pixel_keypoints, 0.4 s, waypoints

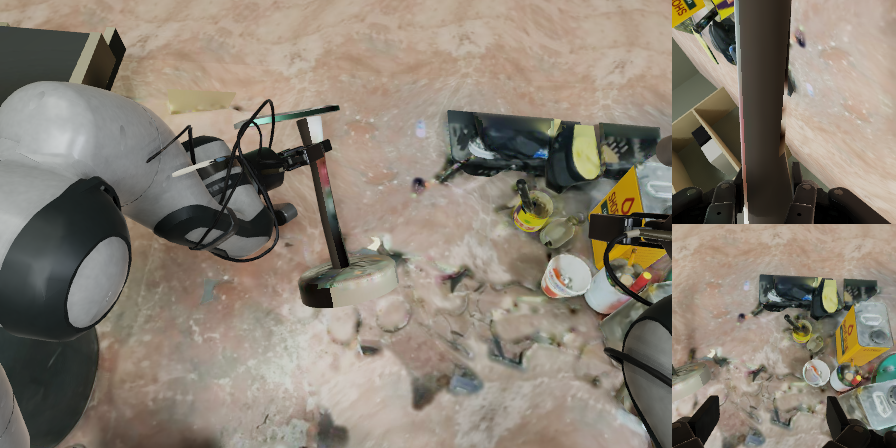R 349 1 613, 3 -8 100, 100 4 -3, 89. L -32 -144 998, 71 -38 60, -64 2 77, 38. Camera 1084, 0 -42 -91

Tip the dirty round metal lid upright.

L443436465494404444501406472
